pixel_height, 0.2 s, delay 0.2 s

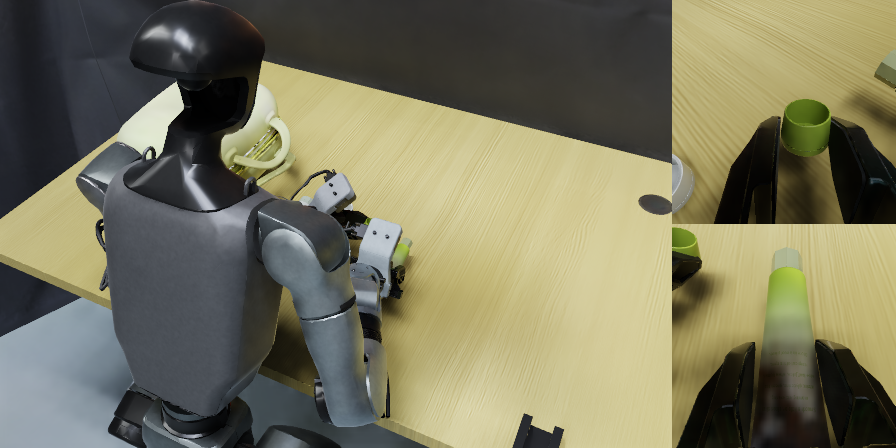R 86 777 791, 38 51 77, 89 2 -45, 32. L 53 769 885, 87 38 31, 29 10 -95, 24. Camera 818, 0 65 76, 100 0 0

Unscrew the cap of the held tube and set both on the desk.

R384283015497500499468 L368242019490498496476
